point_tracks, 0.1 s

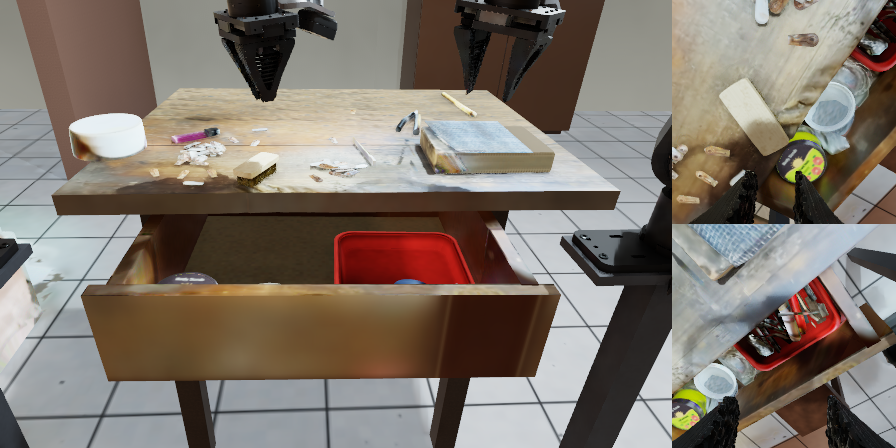R 181 -162 557, -8 84 54, 78 39 -48, 45. L -90 -167 588, 5 84 54, 53 43 -73, 21. Camera 279, 2 -87 -50
0: (519.3, -28.3, 0.493)
1: (464.2, 79.7, 0.573)
2: (516.4, 93.4, 0.542)
10: (249.8, -18.1, 0.524)
11: (270.8, 93.5, 0.573)
12: (256.9, 86.0, 0.603)

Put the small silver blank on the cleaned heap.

0: (519.3, -28.4, 0.493)
1: (463.9, 79.5, 0.573)
2: (517.0, 93.4, 0.541)
10: (234.9, -34.2, 0.508)
11: (260.9, 81.3, 0.559)
12: (247.3, 74.3, 0.589)
